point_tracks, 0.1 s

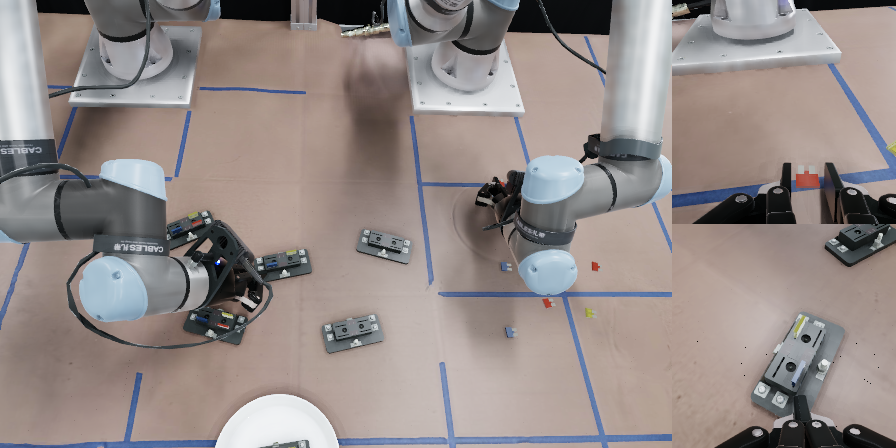R -133 90 839, 43 4 90, 66 67 -34, 0. L 336 -80 975, 8 -50 86, 99 14 -1, 26. Camera 798, 6 -50 -86
0: (214.0, 280.5, 0.730)
1: (255.8, 272.0, 0.842)
2: (262.8, 280.2, 0.835)
10: (517.0, 212.4, 0.871)
11: (513.8, 185.7, 0.975)
12: (491.2, 182.6, 0.975)

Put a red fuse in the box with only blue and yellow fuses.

0: (213.9, 280.4, 0.730)
1: (255.6, 271.9, 0.842)
2: (262.7, 280.2, 0.835)
10: (517.1, 212.4, 0.871)
11: (513.3, 185.7, 0.974)
12: (491.8, 182.7, 0.975)
